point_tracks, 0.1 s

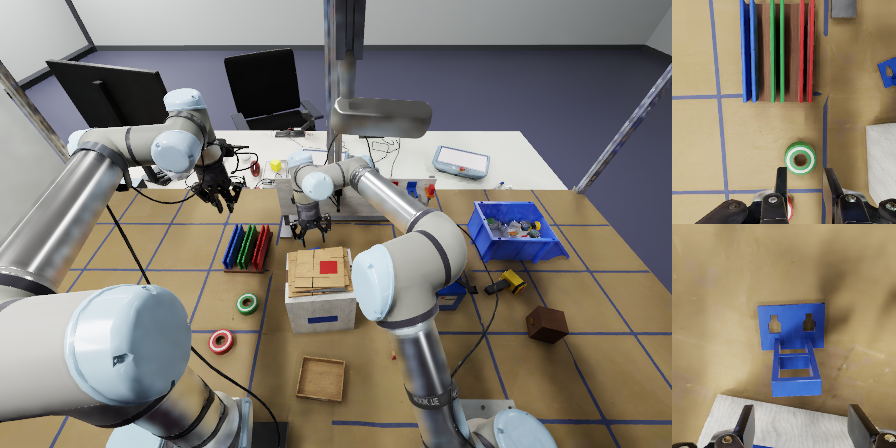R -79 66 1030, 9 84 53, 95 -24 22, 68. L -316 -45 831, 0 68 73, 100 0 -1, 26. Camera 926, 0 -68 -73
0: (309.1, 213.5, 0.966)
1: (301.7, 245.6, 1.020)
2: (325.4, 239.4, 1.039)
10: (212.5, 174.7, 0.742)
11: (233.9, 208.3, 0.830)
12: (217.8, 208.3, 0.831)

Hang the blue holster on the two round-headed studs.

0: (309.1, 222.3, 1.000)
1: (302.2, 253.1, 1.054)
2: (325.1, 246.5, 1.075)
10: (212.6, 174.8, 0.743)
11: (233.9, 208.4, 0.831)
12: (217.8, 208.4, 0.831)
